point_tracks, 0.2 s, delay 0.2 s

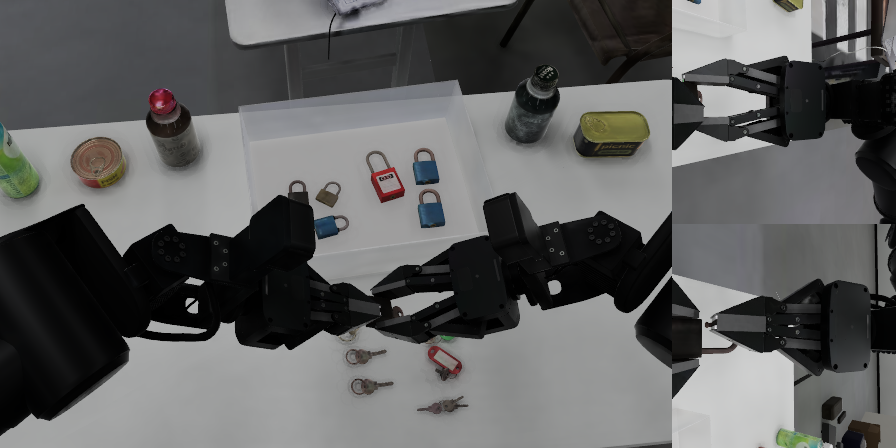R 55 87 678, -89 28 35, -8 -87 48, 31. L 24 86 648, 83 22 51, 7 87 -48, 0. Camera 870, 0 -48 -88
0: (506.7, 279.9, 0.636)
1: (393.6, 333.3, 0.665)
2: (387.4, 286.4, 0.690)
10: (249.4, 292.5, 0.587)
11: (361.7, 322.5, 0.643)
12: (359.9, 303.2, 0.652)

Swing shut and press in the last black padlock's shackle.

0: (506.8, 280.1, 0.636)
1: (392.8, 327.7, 0.668)
2: (388.1, 291.9, 0.687)
10: (222.9, 283.7, 0.576)
11: (339.0, 315.0, 0.633)
12: (337.4, 295.5, 0.643)
